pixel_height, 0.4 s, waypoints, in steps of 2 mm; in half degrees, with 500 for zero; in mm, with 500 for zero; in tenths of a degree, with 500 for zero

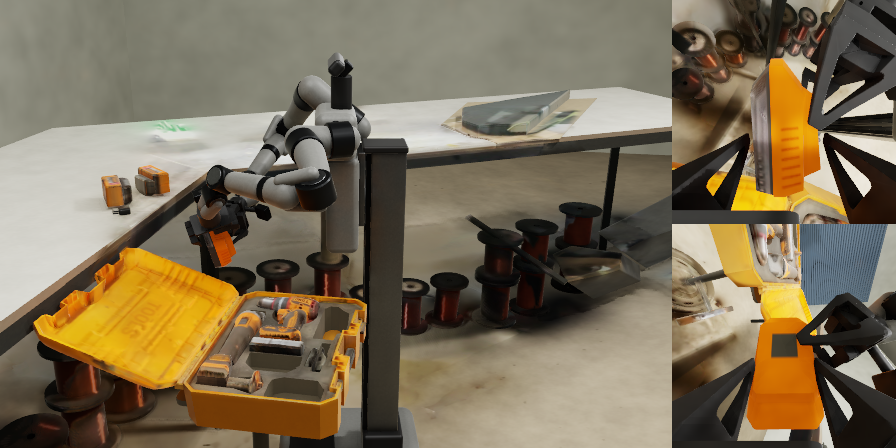R -310 743 1958, -15 35 -92, -17 -93 -33, 70. L -333 735 1911, 4 79 61, 93 -26 28, 90. Base. Camera 1728, 0 34 94, 100 0 0

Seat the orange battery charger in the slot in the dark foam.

R227234492500500500460 L217236497501501498501 B500500500
